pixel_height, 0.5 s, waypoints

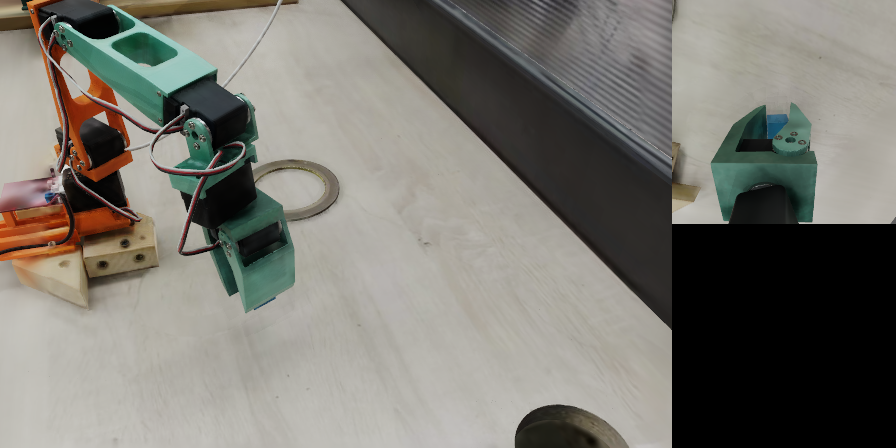R -54 320 320, 9 99 -7, 61 -11 -78, 19. Camera 367, 0 63 77, 100 0 0

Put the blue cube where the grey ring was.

R261345016498516498481
